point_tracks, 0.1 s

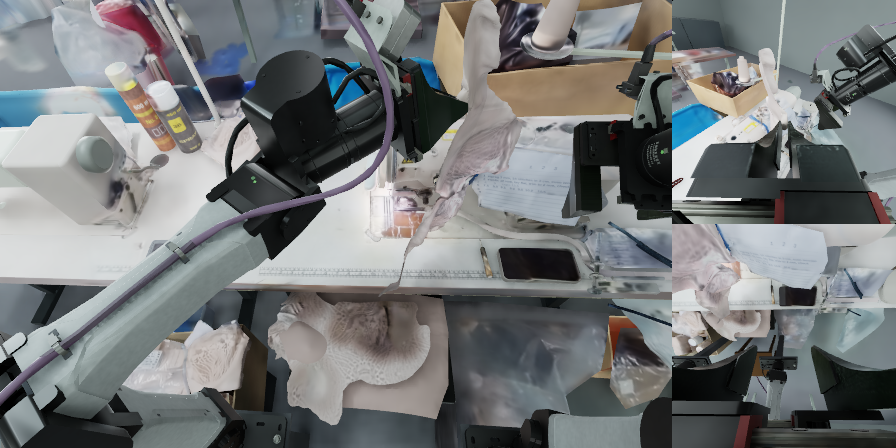R 347 -20 443, 9 11 99, 100 3 -9, 87. L 137 -139 400, 86 -50 8, 43 62 -65, 9. Camera 700, -9 -54 -84
0: (694.3, 188.8, 0.324)
1: (562.3, 207.0, 0.448)
2: (651.4, 209.4, 0.438)
10: (365.6, 154.8, 0.390)
11: (462.4, 109.3, 0.390)
12: (446.1, 99.3, 0.409)

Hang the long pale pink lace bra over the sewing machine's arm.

0: (694.3, 188.9, 0.324)
1: (562.3, 207.1, 0.448)
2: (651.4, 209.4, 0.438)
10: (371.2, 122.4, 0.409)
11: (461.0, 73.5, 0.408)
12: (450.3, 69.0, 0.422)
